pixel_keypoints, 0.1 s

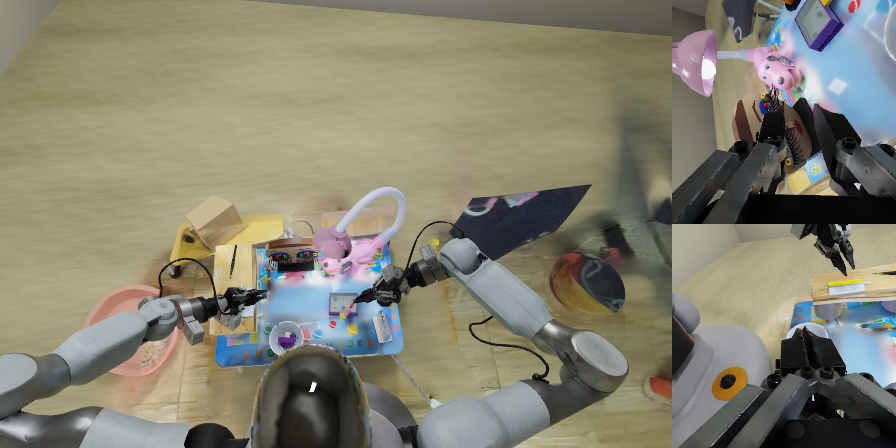R 54 207 1037, -90 41 17, -23 -76 61, 3. L -217 208 1131, 75 -10 65, -31 81 49, 22. Camera 1288, -1 -47 -88

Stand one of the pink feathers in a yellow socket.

R552577497509600487508593484 L389619500425615502428595498
